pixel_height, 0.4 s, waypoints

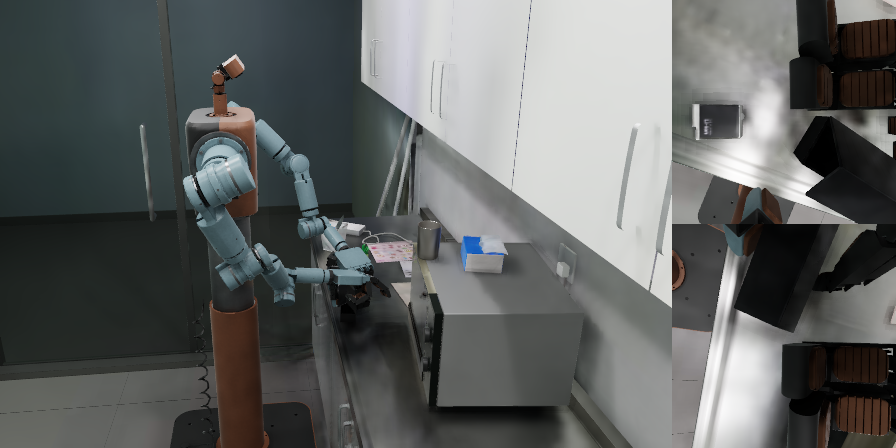R 61 939 1807, -5 99 -9, -99 -4 13, 145, tips -77 -41 124, -124 -202 93, -100 -216 87, -14 -82 62, 5 -92 53. L 31 953 1913, -25 95 18, 77 30 -57, 126, tips -79 55 119, -111 198 98, -83 205 98, -12 82 61, 8 92 53. Camera 992, 0 34 94, 100 0 0

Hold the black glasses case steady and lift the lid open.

R358296075500502500499t500500500i500501501m500501501r500500500l500500499 L345293038500500501501t500501500i500500500m500500500l500500500
